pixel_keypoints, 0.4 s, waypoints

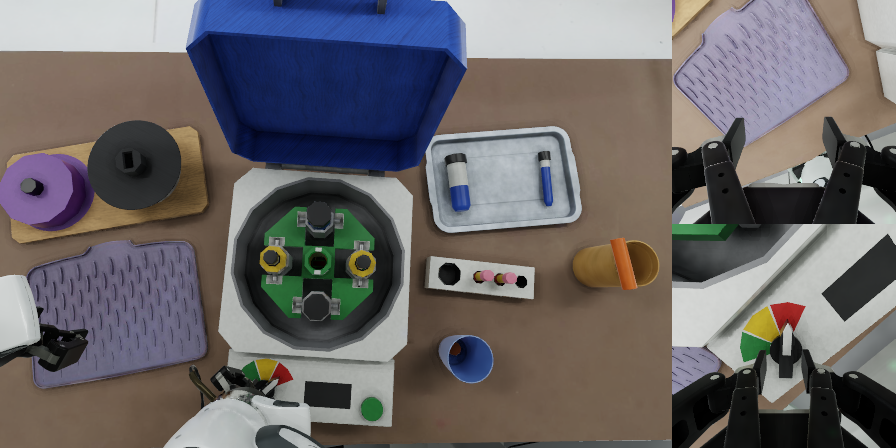R -120 269 677, -1 15 99, 68 72 -11, 36. L -361 133 558, -2 17 99, 90 43 -5, 65. Camera 851, 2 -16 -99

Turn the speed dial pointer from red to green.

R413785527416734522437771523 L153663501252673501196630501
